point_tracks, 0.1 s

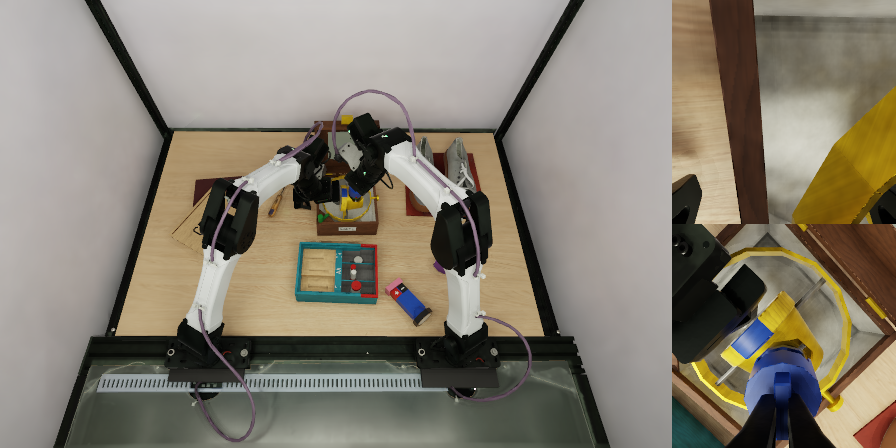R 61 -108 994, -20 24 95, 68 -66 31, 7. L -38 -62 1097, 31 40 86, 95 -16 -26, 89. Camera 961, 1 -50 -86
0: (371.3, 167.2, 0.880)
1: (355.0, 187.6, 0.990)
2: (361.7, 181.3, 0.999)
10: (308.5, 183.6, 0.993)
11: (340.6, 200.2, 1.083)
12: (306.4, 206.5, 1.111)

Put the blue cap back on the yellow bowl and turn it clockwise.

0: (370.7, 168.3, 0.885)
1: (355.8, 187.5, 0.996)
2: (360.7, 182.9, 1.002)
10: (308.5, 183.6, 0.994)
11: (340.7, 200.2, 1.083)
12: (306.4, 206.5, 1.111)
